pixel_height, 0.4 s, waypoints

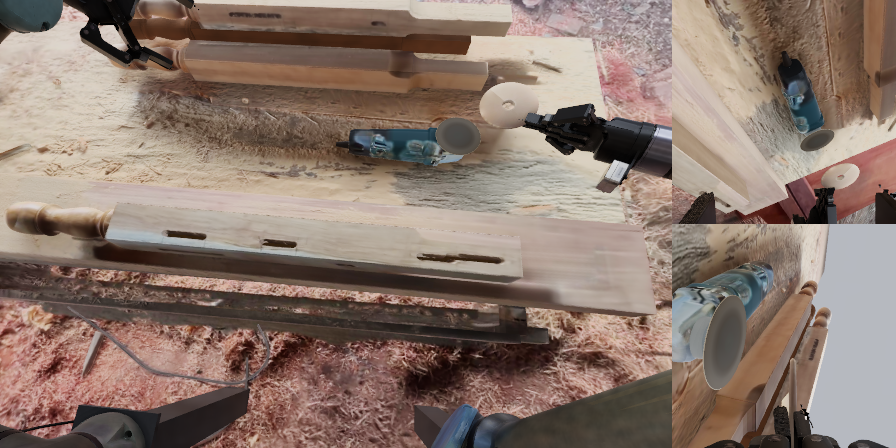R 343 577 404, -83 24 50, -27 -96 0, 5. L -235 381 425, 75 66 -8, 33 -27 90, 88. Camera 750, -4 94 33, 100 4 0

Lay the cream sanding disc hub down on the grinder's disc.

R521120171478504511495 L183035368500500500500
